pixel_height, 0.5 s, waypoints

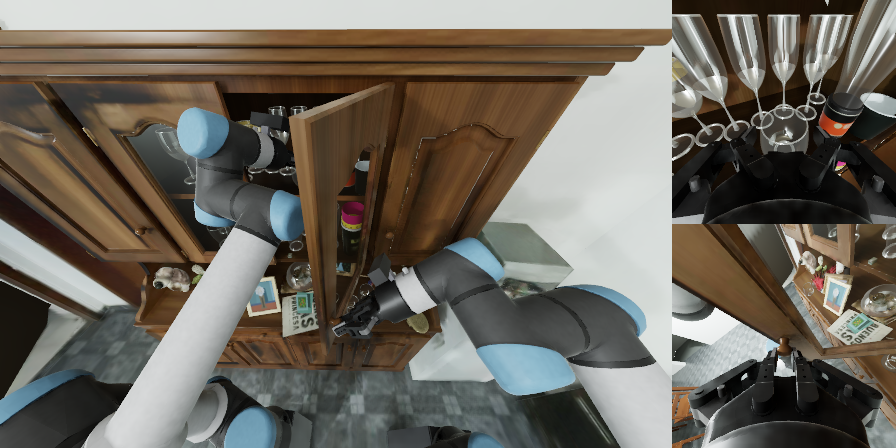R 17 433 163, -74 66 -10, 33 50 80, 20. L -105 233 546, 40 50 77, 88 0 -47, 85. Camera 960, 0 66 75, 100 0 0

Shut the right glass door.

R329320527500512501480 L273195727501511498501
